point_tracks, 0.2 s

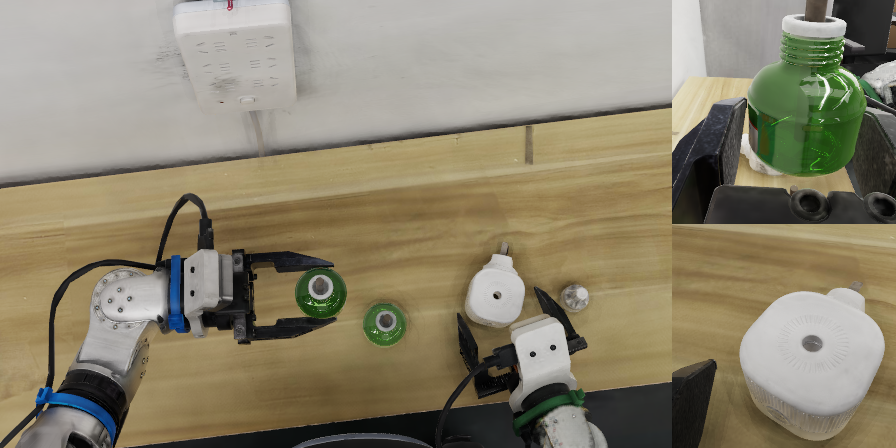R 169 90 1014, -29 -73 62, 95 -31 8, 80. L -14 62 868, 100 -6 1, 6 97 -22, 42. Camera 1043, 0 -23 -97
0: (549.6, 410.9, 0.940)
1: (455.0, 327.2, 1.010)
2: (545.8, 296.9, 1.018)
10: (184.0, 302.7, 0.867)
11: (322.4, 330.2, 0.861)
12: (318.6, 260.0, 0.875)

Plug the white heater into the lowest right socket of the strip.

0: (541.2, 395.6, 0.955)
1: (447.9, 315.1, 1.026)
2: (538.4, 284.9, 1.034)
10: (184.1, 303.0, 0.867)
11: (321.1, 306.4, 0.866)
12: (319.9, 283.9, 0.870)
